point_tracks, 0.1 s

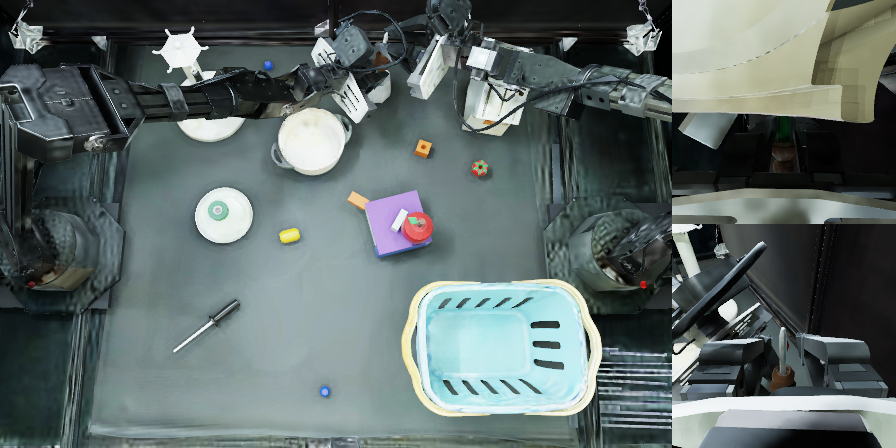R 79 -292 760, -82 -38 43, 50 -85 18, 19. L 75 -271 849, 79 -36 50, -50 -84 18, 12. Camera 850, 0 -21 -98
0: (455.9, 57.6, 0.708)
1: (380.1, 49.4, 0.756)
2: (391.9, 30.2, 0.763)
10: (324.3, 86.2, 0.789)
11: (373.8, 64.3, 0.852)
12: (383.1, 78.4, 0.846)

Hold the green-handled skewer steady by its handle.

0: (465.5, 60.6, 0.702)
1: (386.8, 54.9, 0.750)
2: (401.7, 30.3, 0.759)
10: (324.2, 86.3, 0.789)
11: (375.5, 66.9, 0.851)
12: (381.3, 75.8, 0.847)
